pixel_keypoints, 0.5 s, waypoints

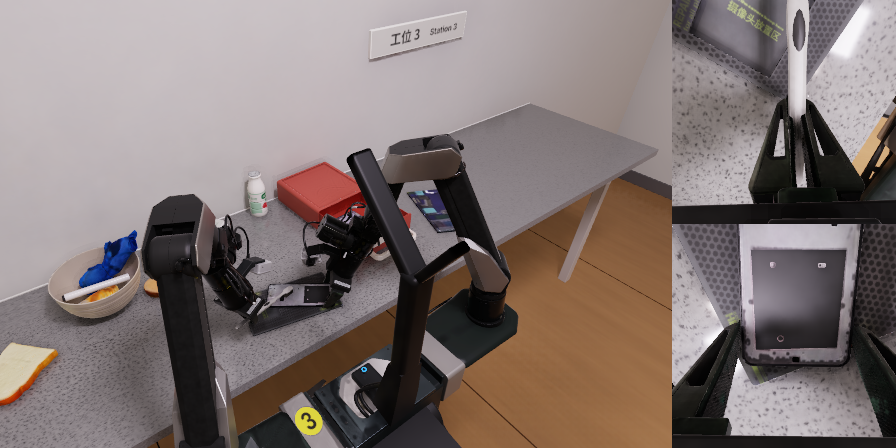R -21 163 1083, -44 72 54, -2 -60 80, 74. L -183 207 979, 25 68 69, 83 21 -51, 10. Camera 800, 0 -80 -60

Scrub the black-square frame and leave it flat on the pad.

R514550500491620504491582497 L402601471424637497416637484
